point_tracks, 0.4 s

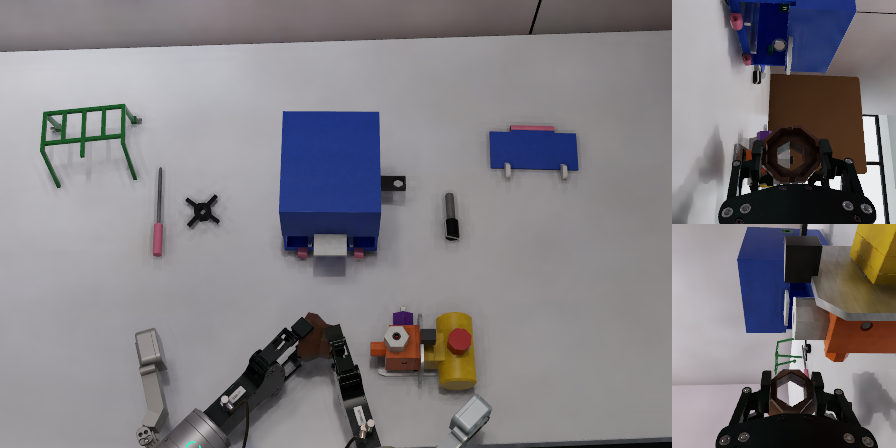R 0 138 1011, -28 -83 49, 3 50 87, 36. L -42 135 1014, 69 -64 34, -3 -49 -87, 52. Camera 1039, 0 -45 -89
0: (366.7, 443.3, 0.952)
1: (335.3, 334.5, 0.987)
2: (336.9, 352.9, 1.035)
10: (223.4, 416.0, 0.973)
11: (297.7, 329.3, 0.982)
12: (301.7, 352.7, 1.045)

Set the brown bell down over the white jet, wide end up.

0: (366.8, 443.3, 0.952)
1: (335.1, 332.3, 0.981)
2: (337.0, 354.8, 1.040)
10: (223.4, 415.9, 0.973)
11: (298.9, 336.2, 1.000)
12: (300.6, 346.4, 1.027)
